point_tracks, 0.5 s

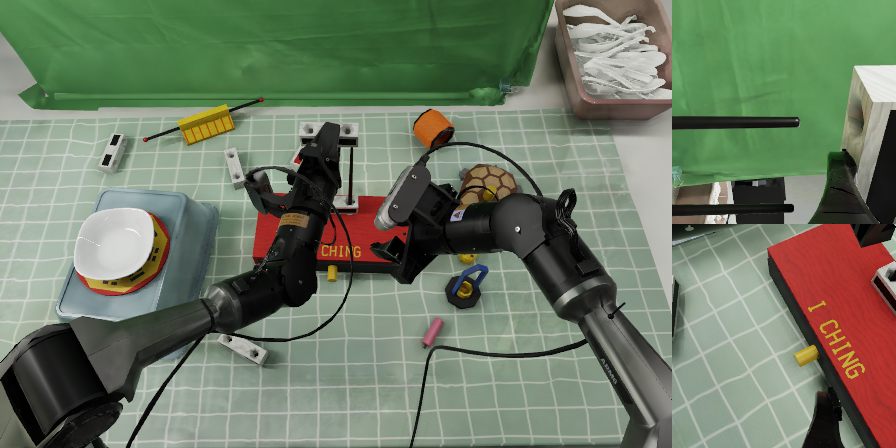R 73 15 684, -55 8 83, 48 -78 39, 50. L -10 -121 704, 23 -88 42, -5 -44 -90, 26. Camera 848, -2 -45 -89
0: (455.1, 228.8, 0.585)
1: (377.7, 255.7, 0.670)
2: (400.2, 215.0, 0.698)
10: (307.4, 212.4, 0.653)
11: (327.9, 128.4, 0.683)
12: (329.8, 147.7, 0.724)

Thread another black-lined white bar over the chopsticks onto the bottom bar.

0: (455.1, 228.7, 0.585)
1: (377.5, 256.0, 0.670)
2: (400.4, 214.6, 0.698)
10: (310.7, 212.3, 0.660)
11: (330.7, 135.3, 0.703)
12: (331.2, 143.7, 0.721)
